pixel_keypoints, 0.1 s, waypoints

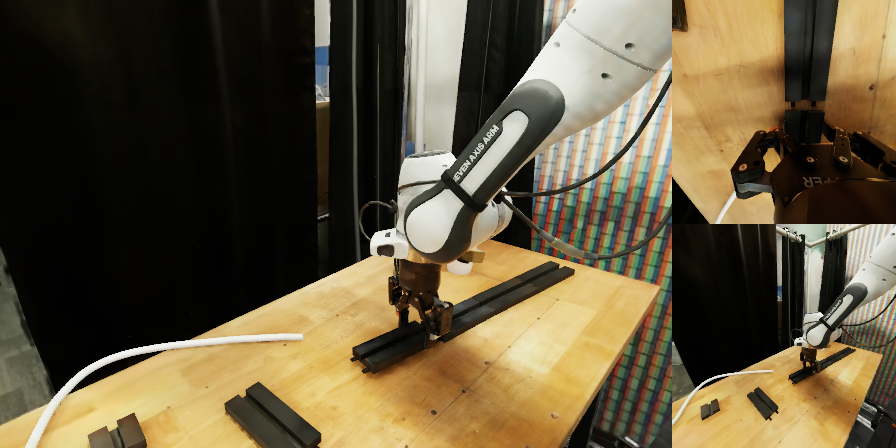R 152 209 755, 3 94 35, 54 28 -79, 64. Camera 482, -4 -94 -35

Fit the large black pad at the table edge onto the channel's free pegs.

R583580504573656484589673526
